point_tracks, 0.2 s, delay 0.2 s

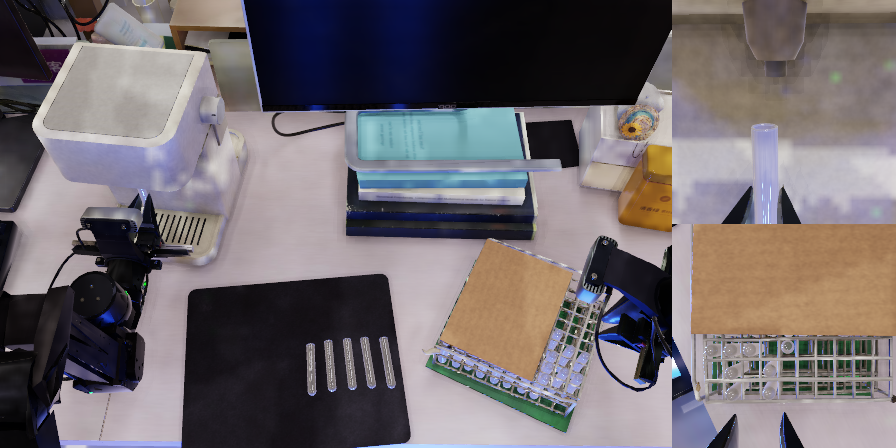R 314 119 749, -37 35 86, 44 -75 49, 19. L -277 -31 938, 7 -89 44, 100 4 -8, 10. Camera 866, -4 -54 -84
0: (697.5, 301.7, 0.646)
1: (604.8, 341.2, 0.740)
2: (612.7, 313.3, 0.759)
10: (125.5, 280.2, 0.885)
11: (153.8, 203.0, 0.937)
12: (133.4, 202.2, 0.939)

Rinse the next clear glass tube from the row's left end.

0: (697.4, 301.6, 0.646)
1: (604.9, 341.0, 0.740)
2: (612.6, 313.6, 0.759)
10: (125.3, 277.7, 0.881)
11: (152.5, 199.4, 0.929)
12: (136.0, 198.4, 0.932)
